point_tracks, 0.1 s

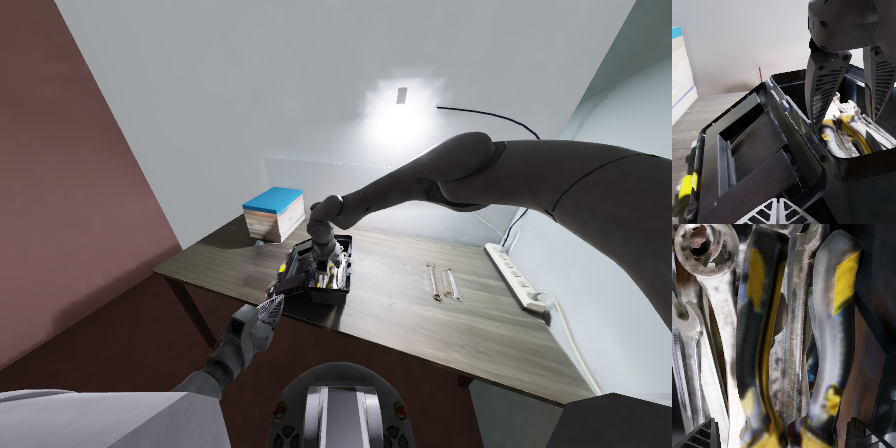R -33 176 798, 3 55 84, -100 -5 7, 71. L -180 244 609, 25 -23 94, 94 27 -18, 0. Base. Camera 652, 1 -86 -51
0: (326.2, 253.8, 0.698)
1: (339.0, 266.3, 0.795)
2: (317.7, 264.8, 0.801)
10: (256.6, 327.2, 0.496)
11: (283.3, 300.5, 0.607)
12: (277.8, 298.4, 0.611)
base: (0.000, 0.000, 0.000)

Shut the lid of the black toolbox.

0: (327.4, 250.6, 0.689)
1: (340.7, 263.6, 0.785)
2: (318.7, 262.4, 0.792)
10: (256.5, 327.1, 0.496)
11: (283.3, 300.5, 0.607)
12: (277.8, 298.4, 0.611)
